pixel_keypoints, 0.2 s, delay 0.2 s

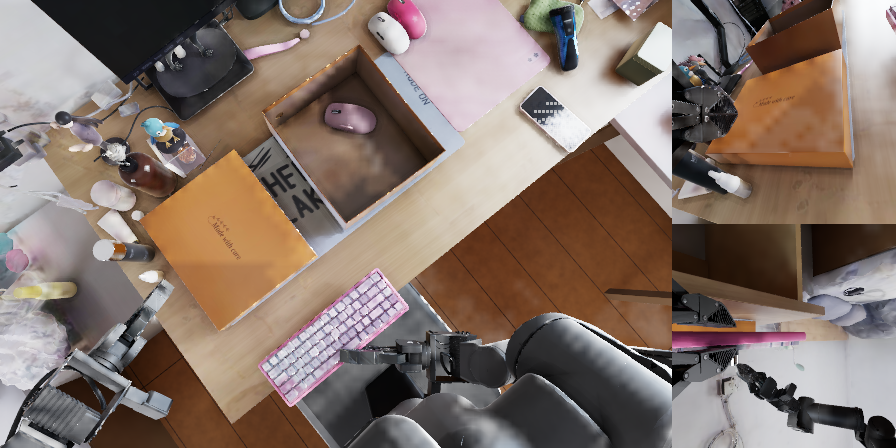R 19 271 814, -100 -2 1, -1 -13 -99, 26. L -321 120 736, 25 -61 75, -68 44 58, 0. Camera 898, 0 -12 -99

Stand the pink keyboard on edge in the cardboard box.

R569671470510666455510669485 L288675500328598500332593500
